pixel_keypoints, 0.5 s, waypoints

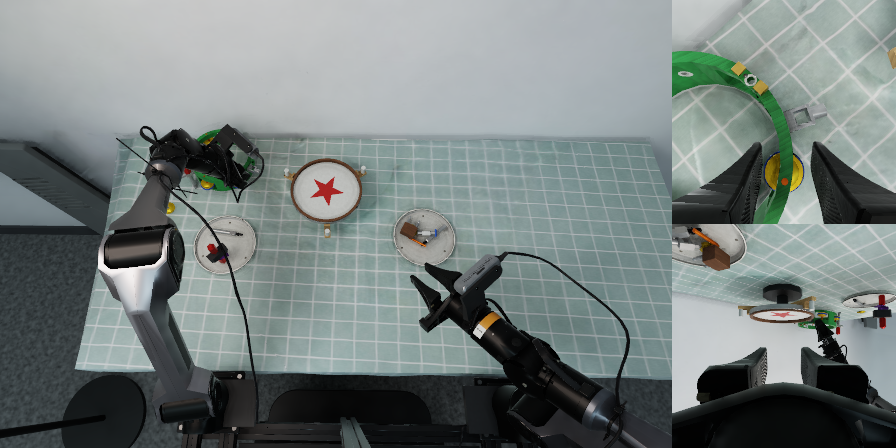R 163 96 694, -58 -50 64, -78 58 -24, 29. L -235 -128 910, 30 5 95, 72 65 -26, 34. Camera 851, 0 -39 -92

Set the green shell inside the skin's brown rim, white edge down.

R640641500597564501576590499 L374407503409429506400417500
